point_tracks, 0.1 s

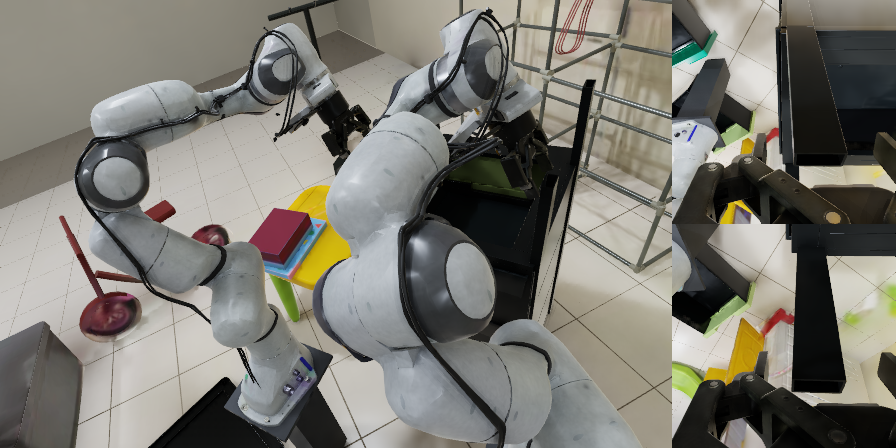R 396 -77 775, 55 77 31, 56 -62 54, 88. L 69 -174 1005, 57 76 32, 55 -64 54, 88. Camera 1455, -23 -72 -65
0: (515.6, 131.6, 0.738)
1: (533.1, 200.7, 0.746)
2: (549.1, 168.6, 0.805)
10: (336.3, 113.9, 0.967)
11: (374.4, 143.0, 1.034)
12: (352.3, 166.6, 0.976)

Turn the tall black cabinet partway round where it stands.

0: (519.4, 140.0, 0.733)
1: (539.1, 208.6, 0.743)
2: (554.0, 174.2, 0.800)
10: (339.7, 119.9, 0.970)
11: (378.0, 147.4, 1.037)
12: (356.6, 172.0, 0.980)
